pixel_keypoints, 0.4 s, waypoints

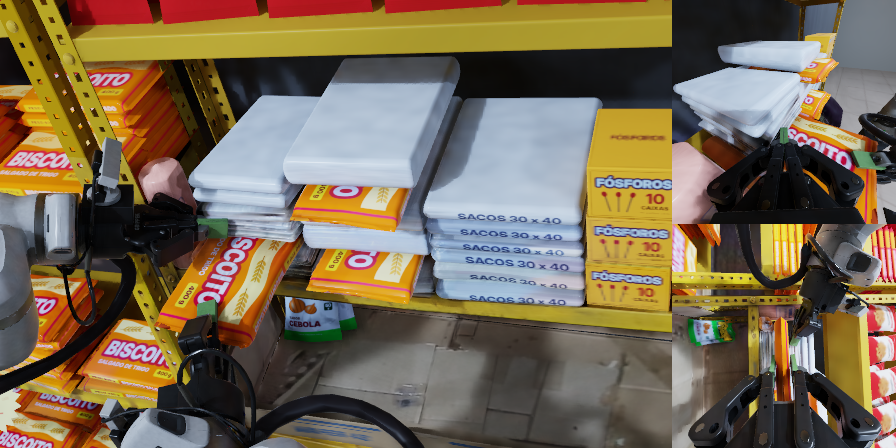R -149 114 1021, -10 -67 74, -24 -70 -67, 25. L -151 5 1089, 98 -1 20, 16 60 -79, 0. Camera 1056, -21 -75 -62

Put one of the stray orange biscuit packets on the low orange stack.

R341839442349713441342697457 L289512506384519507384505507
